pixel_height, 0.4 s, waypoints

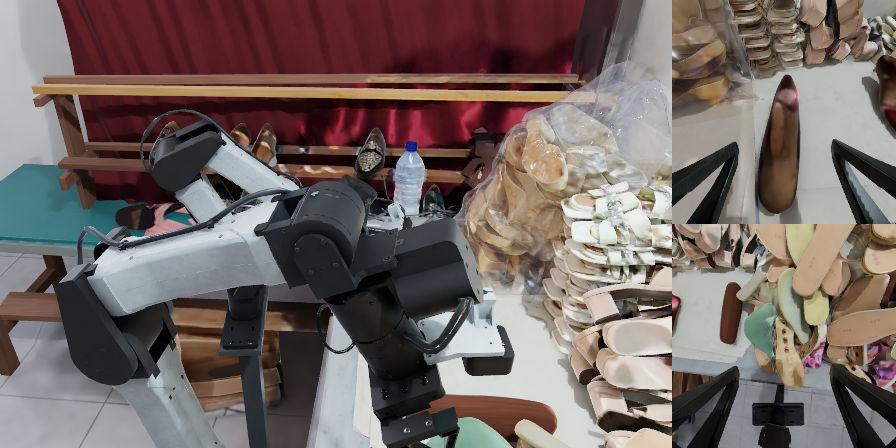R 99 458 386, 45 89 4, 3 3 -100, 98. L 142 657 891, 83 53 -14, -17 0 -99, 97. Camera 763, 0 52 85, 100 0 0

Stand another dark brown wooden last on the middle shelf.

R433409305 L434298043500514500501
